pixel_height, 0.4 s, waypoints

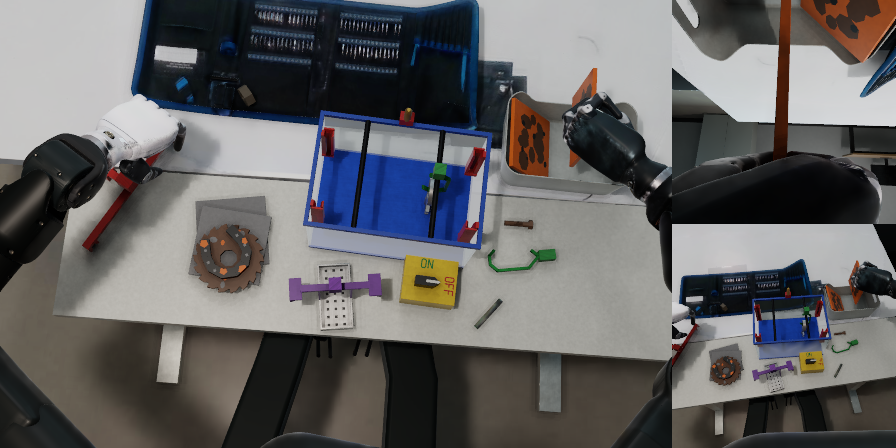R 353 1078 458, 12 56 82, -99 4 12, 5, tips -33 93 166, -35 127 175, -33 94 115, -52 95 112, -70 99 108. L -238 1123 385, 14 98 -10, 56 0 83, 33, tips 3 89 164, 5 145 178, 14 99 111, 32 102 111, 50 107 111. Camera 1279, 0 97 25, 100 0 0

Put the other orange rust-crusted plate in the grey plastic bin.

R570112156495501477495t500499500i500501500 L167160157500500500506t500500500i500499500
